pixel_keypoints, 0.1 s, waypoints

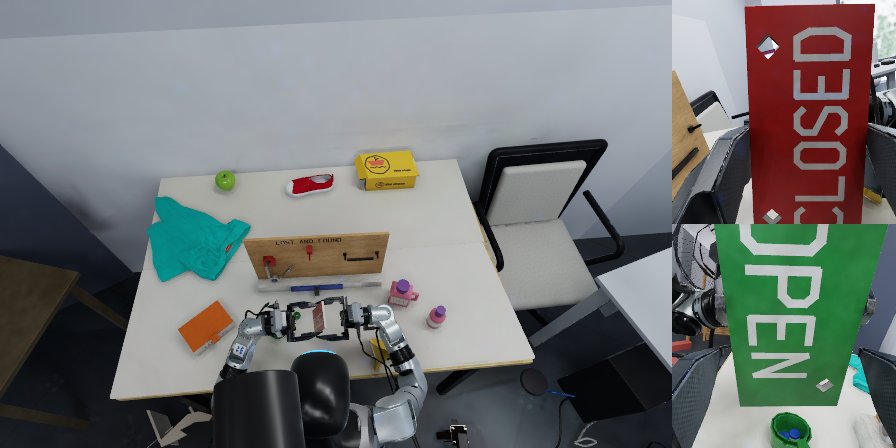R -44 253 995, -98 3 -21, -11 -93 35, 79. L -49 242 966, 98 -17 -8, 13 92 -36, 63. Camera 1177, -1 -55 -84

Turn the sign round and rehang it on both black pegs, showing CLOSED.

R527637499485675499482613501 L436650498482663498479620494
